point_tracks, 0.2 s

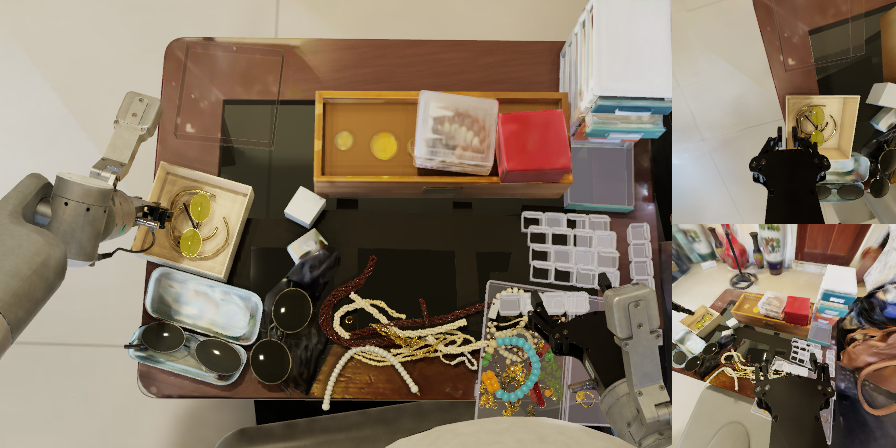R 257 78 1082, -22 -66 72, 97 -25 7, 69. L -242 -22 1261, 8 -7 99, 96 27 -6, 17. Camera 1272, 0 -23 -97
0: (619.6, 381.7, 0.996)
1: (533.2, 306.5, 1.078)
2: (611.3, 285.8, 1.085)
10: (116.0, 211.9, 1.142)
11: (158.5, 210.6, 1.260)
12: (130.6, 202.6, 1.262)

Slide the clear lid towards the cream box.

10: (115.5, 207.6, 1.124)
11: (166.3, 206.0, 1.242)
12: (124.3, 193.1, 1.245)
